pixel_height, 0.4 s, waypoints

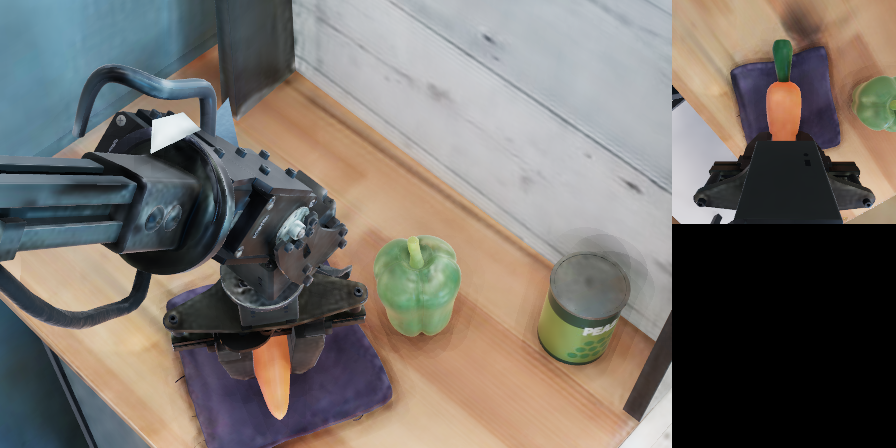R -35 501 285, -2 99 13, 99 0 17, 20. Camera 549, 0 81 59, 100 0 0

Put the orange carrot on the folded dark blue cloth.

R275368030499502501480
